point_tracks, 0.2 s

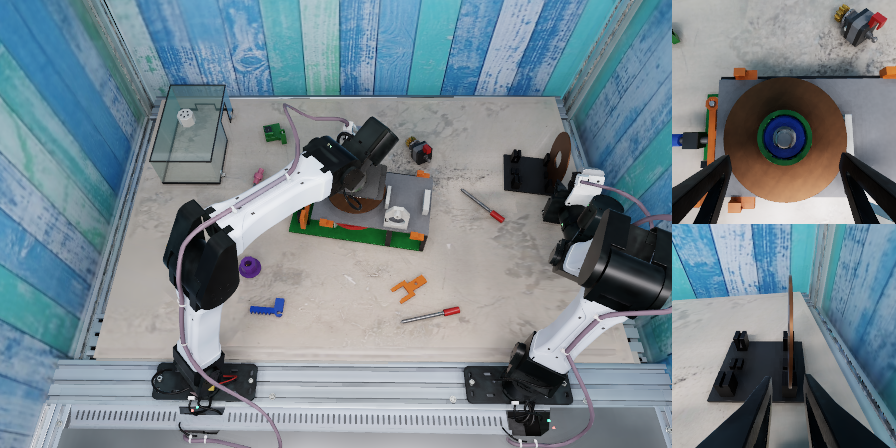R 505 -85 1019, 15 -70 70, 99 12 -9, 22. L 39 -92 944, 11 -6 99, 99 14 -10, 76. Camera 949, -2 -49 -87
0: (576.0, 223.5, 0.936)
1: (554.6, 184.3, 1.021)
2: (574.4, 186.6, 1.017)
10: (350.7, 176.5, 0.825)
11: (378.3, 182.1, 0.939)
12: (331.9, 176.2, 0.949)

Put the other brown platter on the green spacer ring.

0: (576.0, 223.5, 0.936)
1: (554.6, 184.3, 1.021)
2: (574.5, 186.6, 1.017)
10: (351.1, 176.1, 0.826)
11: (378.7, 181.9, 0.940)
12: (332.1, 175.9, 0.950)
